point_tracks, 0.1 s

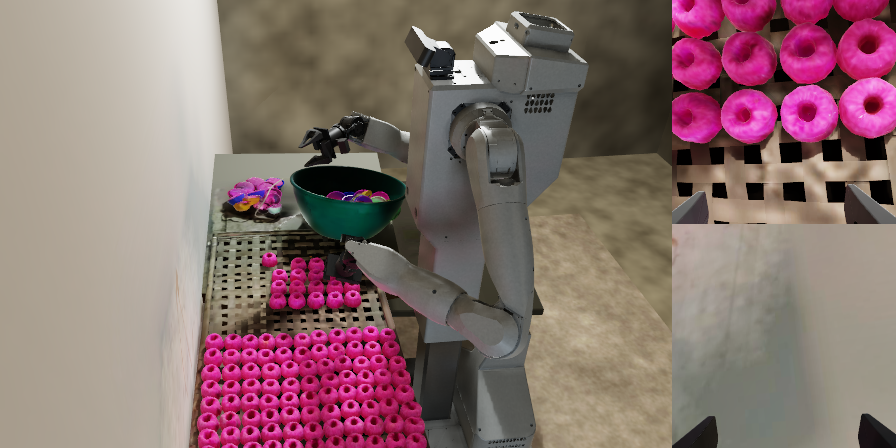R -96 -212 1964, -70 52 -50, -27 -83 -48, 63. L 5 158 1867, -22 39 89, 97 20 16, 60. Camera 1332, 0 -83 -56
0: (332.3, 138.1, 2.024)
1: (309.1, 167.3, 1.984)
2: (301.1, 143.5, 1.945)
10: (347.6, 263.9, 1.760)
11: (350.9, 280.2, 1.873)
12: (324.6, 275.1, 1.861)

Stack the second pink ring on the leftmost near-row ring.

0: (331.3, 134.9, 2.024)
1: (309.0, 164.1, 1.981)
2: (302.7, 140.8, 1.936)
10: (343.4, 259.5, 1.768)
11: (349.3, 278.2, 1.877)
12: (323.3, 271.5, 1.873)
